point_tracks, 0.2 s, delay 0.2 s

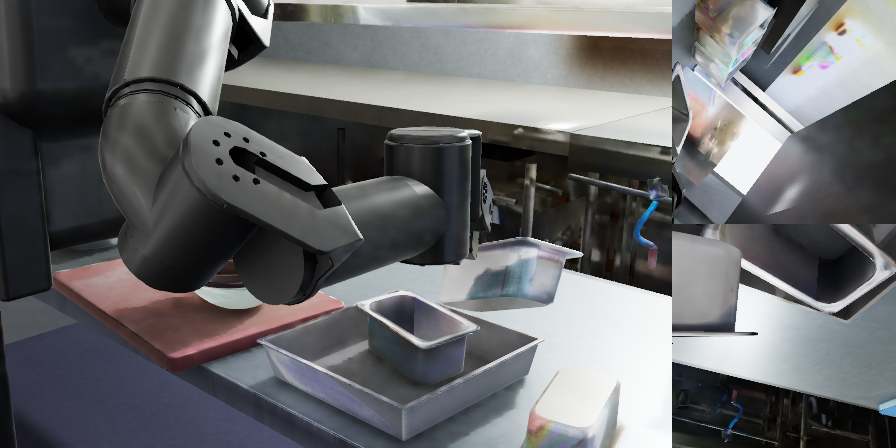R 162 25 1051, 28 27 92, 13 -96 24, 1. L -115 -65 1267, 94 -11 -33, -34 -42 -84, 45. Camera 533, 0 -96 -29
0: (450.8, 217.2, 0.940)
1: (464.3, 251.8, 1.048)
2: (465.7, 235.7, 1.053)
10: (190.1, 190.6, 1.306)
11: (250.6, 170.5, 1.240)
12: (268.6, 190.6, 1.294)

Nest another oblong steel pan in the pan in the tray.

0: (421.5, 210.5, 0.919)
1: (447.7, 264.0, 1.013)
2: (448.8, 249.1, 1.022)
10: (200.0, 192.9, 1.277)
11: (266.9, 161.9, 1.229)
12: (281.4, 190.3, 1.278)
